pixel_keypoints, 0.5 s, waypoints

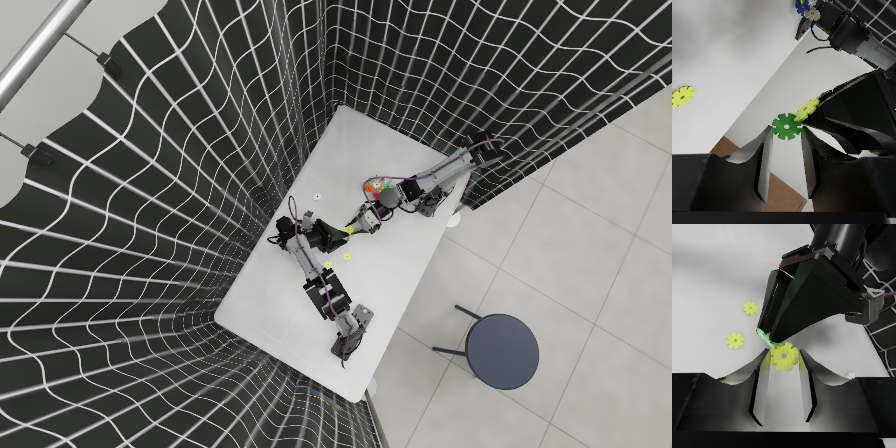R 53 17 1266, -79 59 18, -62 -78 -14, 30. L 28 47 1276, 80 -26 55, 22 -72 -66, 30. Camera 1385, 1 -21 -98

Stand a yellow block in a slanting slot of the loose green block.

R544482498520521493517515497 L479531498508511502507516487
